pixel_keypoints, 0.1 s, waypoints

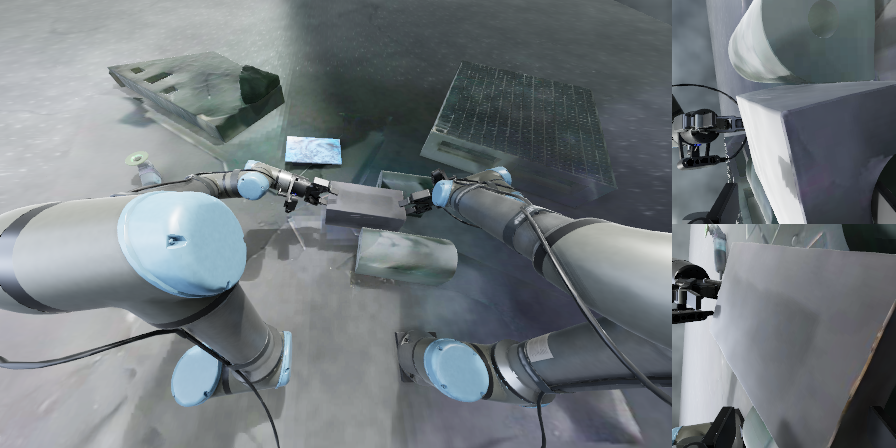R 244 -56 709, -88 27 39, 46 26 85, 88. L -7 -97 729, 92 29 27, -37 34 87, 87. Camera 775, 1 -47 -88

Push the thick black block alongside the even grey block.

R596456483560465480564480483 L468443494494467488503450499
